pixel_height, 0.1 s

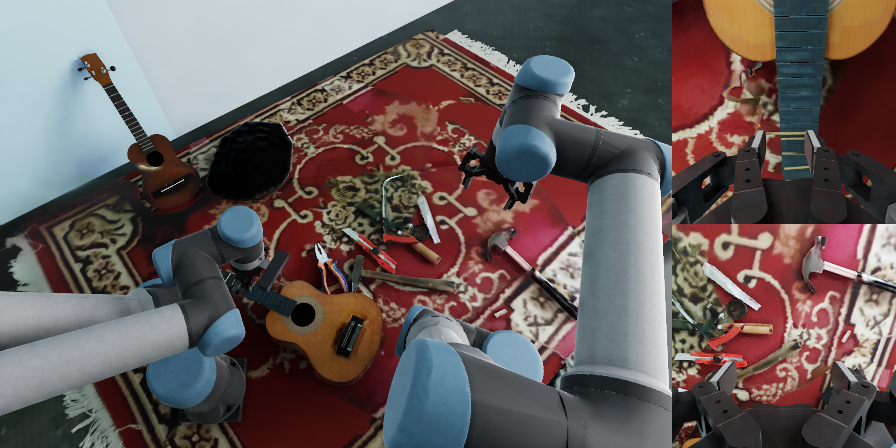R 309 650 474, 1 100 -4, 77 -3 -64, 85. L -224 855 375, -14 99 6, -44 0 -90, 35. Camera 968, -2 85 53, 100 2 0

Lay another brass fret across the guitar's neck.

L249287099501499500466
